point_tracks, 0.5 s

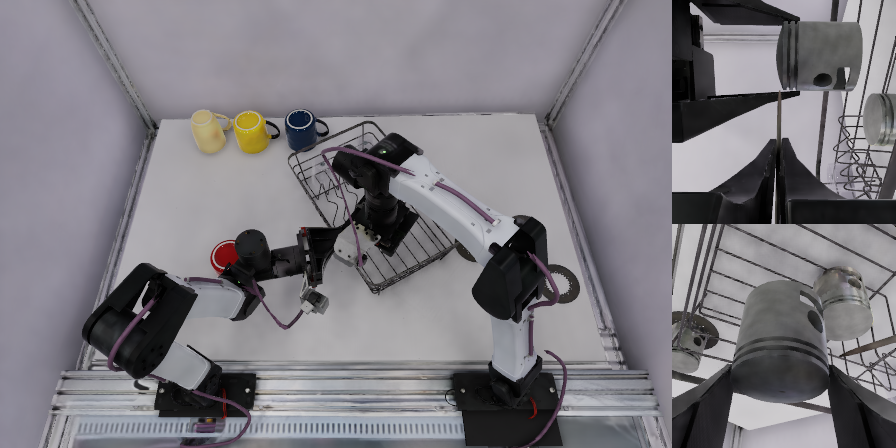R 106 3 889, 5 51 86, -82 -47 32, 58. L 12 22 875, 98 -18 8, 2 51 86, 2. Camera 954, -3 -51 -86
0: (391.9, 191.4, 0.786)
1: (405.1, 234.6, 0.876)
2: (371.9, 216.6, 0.902)
10: (282.7, 246.1, 0.865)
11: (342.2, 237.8, 0.884)
12: (342.1, 232.5, 0.865)

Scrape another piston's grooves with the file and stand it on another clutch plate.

0: (394.1, 190.9, 0.778)
1: (397.4, 229.3, 0.875)
2: (381.5, 220.4, 0.887)
10: (282.7, 246.2, 0.865)
11: (342.2, 237.6, 0.883)
12: (342.1, 232.7, 0.866)
